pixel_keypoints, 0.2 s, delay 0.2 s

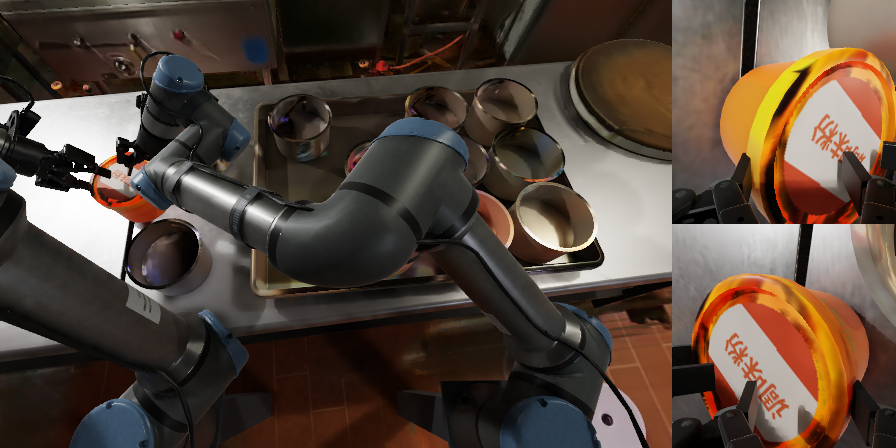R -452 -120 778, -58 46 67, 77 7 63, 62. L -553 -101 765, 53 25 81, 81 -43 -40, 61. Camera 766, 0 -44 -90

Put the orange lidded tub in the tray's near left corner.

R304344405273393414313404415 L174373410258395417238425425
